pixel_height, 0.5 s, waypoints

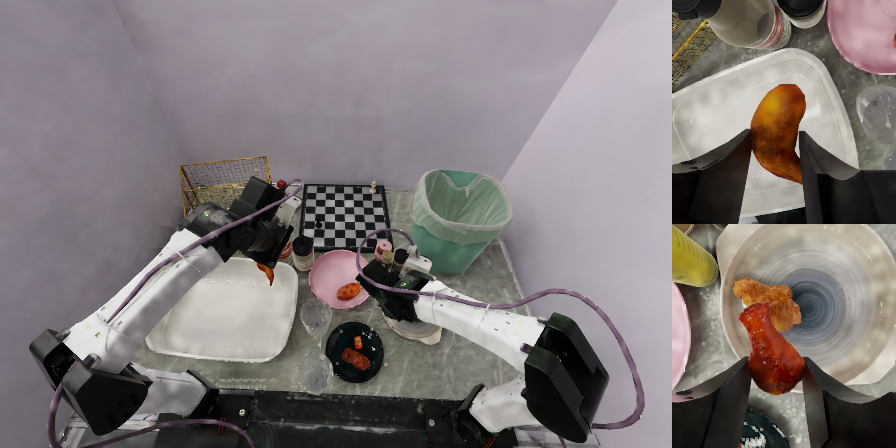R 191 723 322, 35 76 54, 87 -6 -48, 40. L -144 573 375, 12 84 54, 88 16 -44, 37. Camera 809, 2 77 63, 100 -3 0

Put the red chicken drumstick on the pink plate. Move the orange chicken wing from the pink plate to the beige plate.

R374294096500457505495 L253287183499502500496
